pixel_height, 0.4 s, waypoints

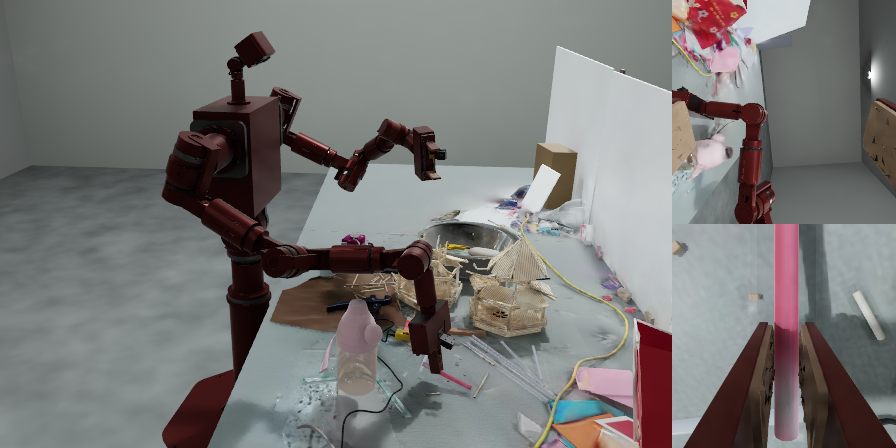R 236 824 1282, 17 98 -10, -49 0 -87, 10. L 272 437 1686, 16 3 -99, -10 -99 -4, 74. Base. Head 1 55. Camera 868, 0 34 94, 100 0 0

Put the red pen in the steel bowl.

R431335117501500499490 L435163431
